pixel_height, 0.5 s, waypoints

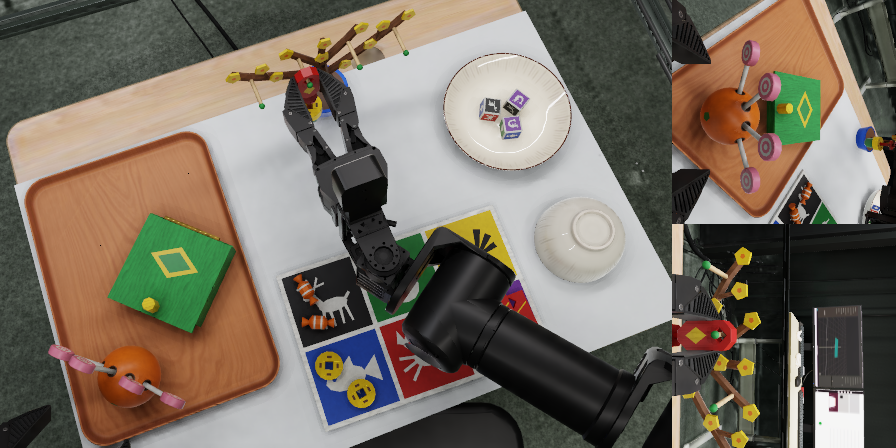R -34 740 380, -37 13 92, 93 0 37, 28. L -280 786 -23, 28 68 68, 93 0 -38, 95. Camera 877, 0 96 26, 100 0 0

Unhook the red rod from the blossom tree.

R312096135499499499472 L091425090500500500499
